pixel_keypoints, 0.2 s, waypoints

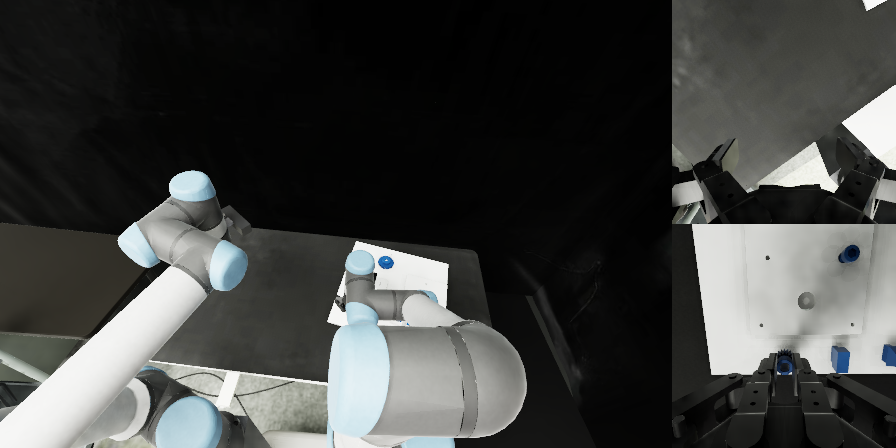R 58 303 990, -2 71 71, 95 23 -20, 13. L -291 122 794, -3 68 73, 71 53 -47, 85. Camera 964, 3 -70 -71

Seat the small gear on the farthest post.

R521599479515628480521631483 L379525500
